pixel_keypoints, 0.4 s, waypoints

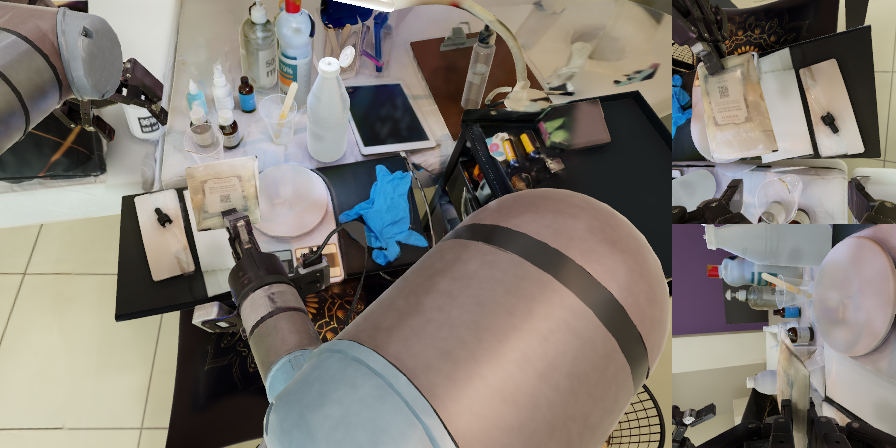R -157 -4 685, -42 -60 68, 2 74 67, 14. L -296 -144 687, 30 44 85, -95 21 22, 87. Camera 752, 4 -49 -87

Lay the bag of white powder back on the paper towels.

R381584518368502540371521527 L243272500276371499334345501
